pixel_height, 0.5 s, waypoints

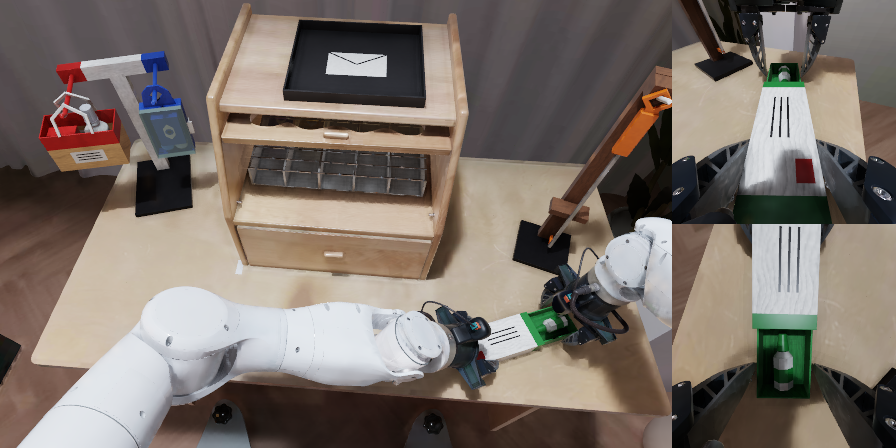R 426 798 308, -14 99 -4, -29 0 96, 70. L 279 799 264, 73 64 22, 29 0 -96, 66. Camera 821, 0 83 56, 100 0 0

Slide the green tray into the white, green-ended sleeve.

R575317025500501499472 L483345023500500500489
